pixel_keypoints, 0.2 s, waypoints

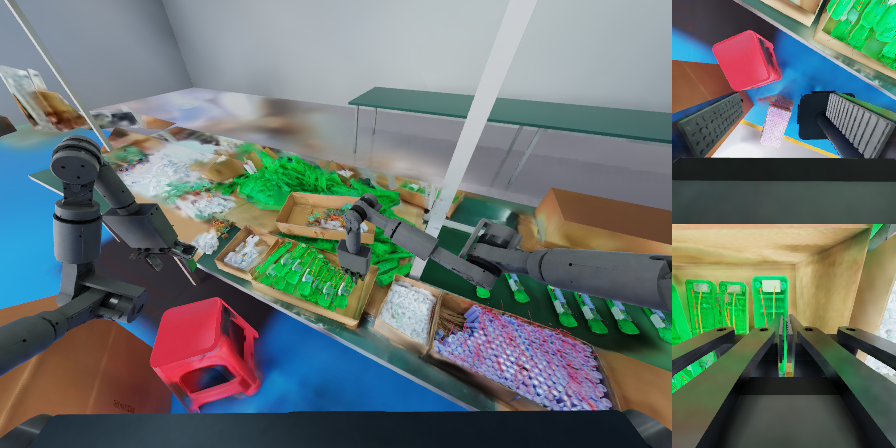R 68 196 803, 9 64 76, 91 25 -32, 2. L -417 117 598, 2 74 67, 100 0 -3, 81. Base. Camera 774, -1 -75 -66

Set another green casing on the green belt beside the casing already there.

R527546451525573455528575459 L317518500 B500500500
